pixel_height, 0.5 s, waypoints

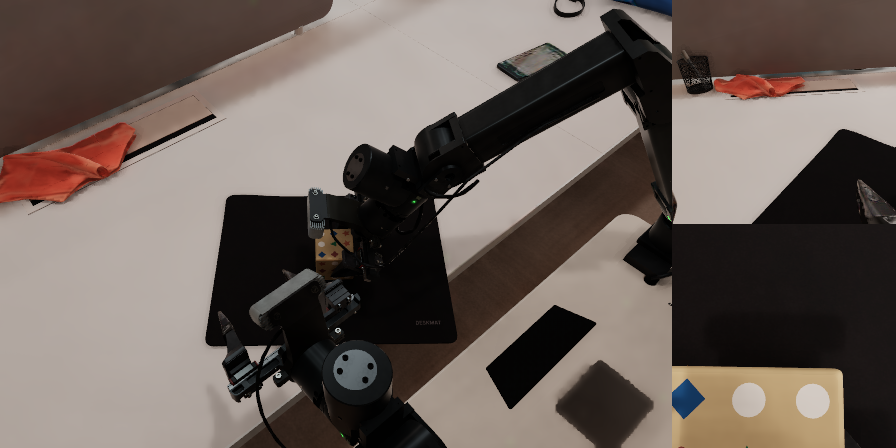R 0 674 487, -56 83 -3, -6 -1 100, 57. L -90 539 324, -65 6 76, 76 1 65, 87. Camera 704, 0 77 63, 100 0 0

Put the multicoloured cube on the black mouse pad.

R338257029499499499530 L255296157495509497500
